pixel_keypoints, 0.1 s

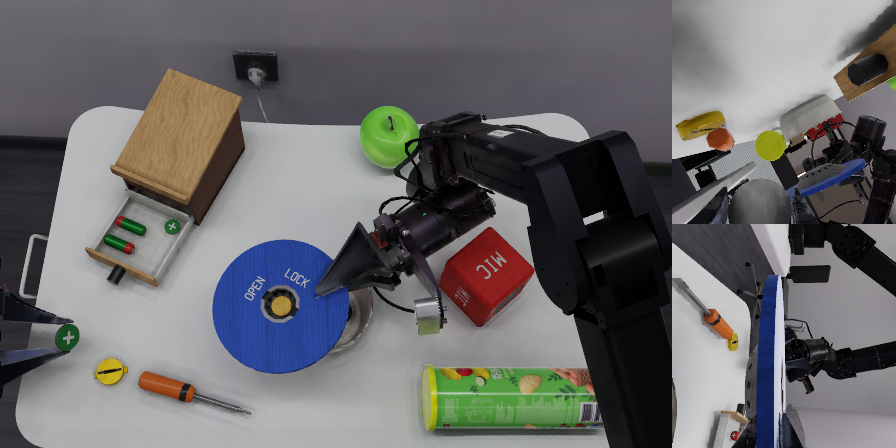R -9 67 787, -85 52 -11, -12 -39 -91, 8. L -308 125 824, 86 8 50, 12 -99 -4, 29. Camera 865, 2 -43 -90

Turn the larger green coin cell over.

R585506500494598495491589505 L121666499226641508225692490
